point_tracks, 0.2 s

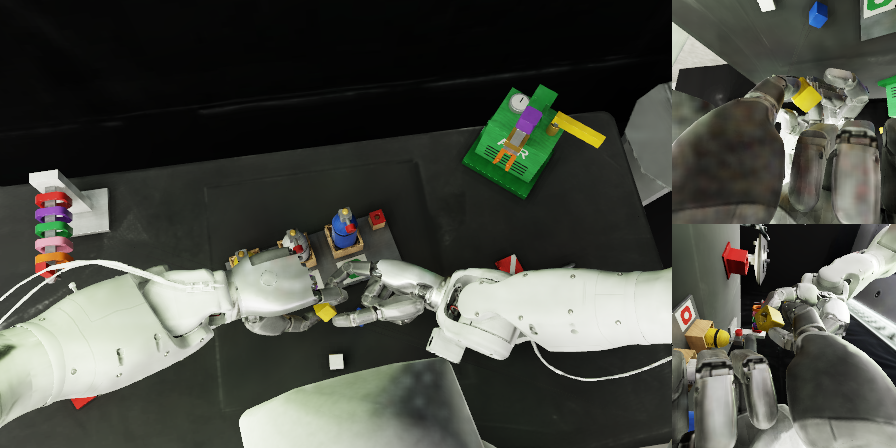R 1 122 880, -89 45 0, 25 49 -83, 46, tips -56 -67 201, -54 -124 201, -27 -76 100, -7 -79 93, 14 -82 85. L -18 121 874, 47 28 84, 70 -70 -15, 18, tips -44 82 193, -44 110 194, -26 77 98, -6 78 94, 16 80 88. Camera 1028, 0 -33 -94
0: (411.4, 271.3, 0.880)
1: (331.2, 295.7, 0.908)
2: (342.8, 323.8, 0.853)
3: (-0.056, -0.067, 0.201)
4: (-0.054, -0.124, 0.201)
5: (-0.027, -0.076, 0.100)
6: (-0.007, -0.079, 0.093)
7: (0.014, -0.082, 0.085)
10: (277.4, 293.8, 0.773)
11: (332.9, 300.1, 0.871)
12: (314.1, 318.5, 0.877)
13: (-0.044, 0.082, 0.193)
14: (-0.044, 0.110, 0.194)
15: (-0.026, 0.077, 0.098)
16: (-0.006, 0.078, 0.094)
17: (0.016, 0.080, 0.088)

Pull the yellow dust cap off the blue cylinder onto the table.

0: (409.3, 271.2, 0.880)
1: (329.2, 295.7, 0.907)
2: (340.4, 323.5, 0.853)
3: (-0.057, -0.067, 0.201)
10: (277.4, 294.1, 0.773)
11: (328.3, 304.8, 0.873)
12: (318.6, 314.3, 0.876)
15: (-0.026, 0.077, 0.099)
